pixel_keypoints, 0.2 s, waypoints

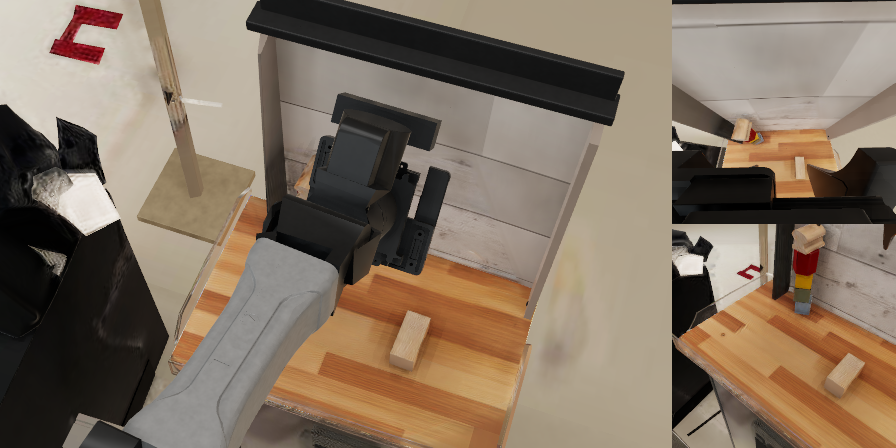R 40 10 940, 26 -19 95, 93 30 -20, 74. Camera 1018, 0 -53 -85

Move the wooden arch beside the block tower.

R524644551507570543591607545
